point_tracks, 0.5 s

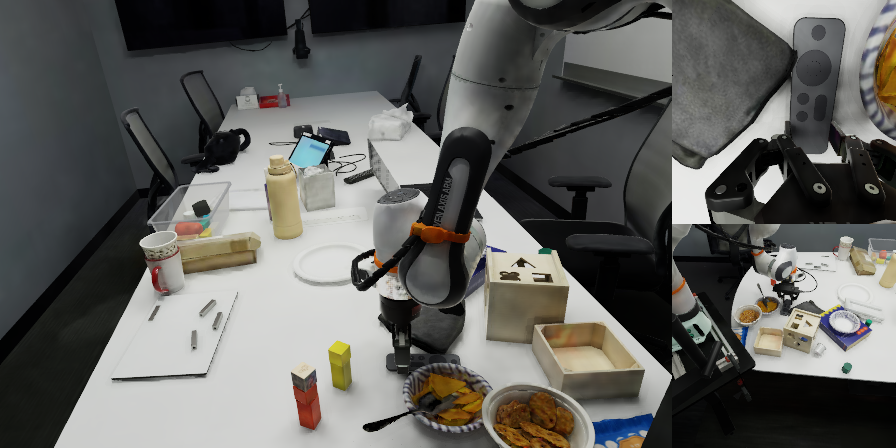R 128 262 872, 9 90 42, -11 43 -90, 46. Camera 625, -8 -90 -42
0: (400.8, 308.7, 0.822)
1: (402.2, 348.4, 0.902)
2: (403.0, 372.4, 0.843)

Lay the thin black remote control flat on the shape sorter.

0: (398.2, 269.3, 0.789)
1: (400.3, 320.9, 0.851)
2: (400.3, 329.7, 0.827)
